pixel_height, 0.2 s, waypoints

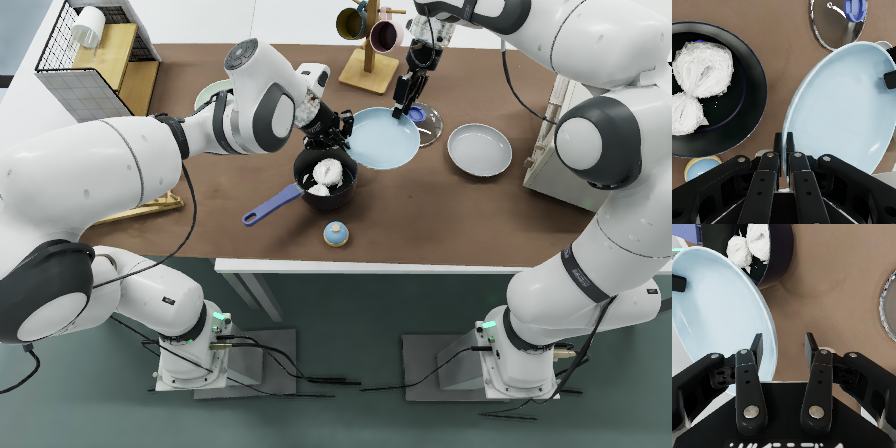R 148 734 662, -29 84 -46, 51 54 66, 44. L 10 729 562, 50 86 12, 83 -51 22, 6. Camera 930, -1 90 44, 100 1 0

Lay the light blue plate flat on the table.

R401116195502501502499 L345145200500500500494
